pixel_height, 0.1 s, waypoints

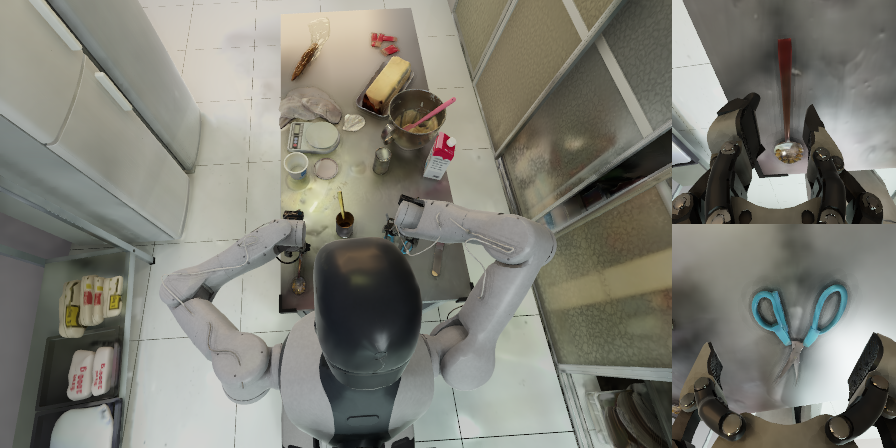R 222 1110 406, 0 99 14, 94 5 -33, 121. L -145 1120 356, 0 99 10, 100 0 -6, 36. Camera 1182, -1 93 38, 100 1 0

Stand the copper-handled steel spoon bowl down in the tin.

R400237061493503501500 L299251056495500500501
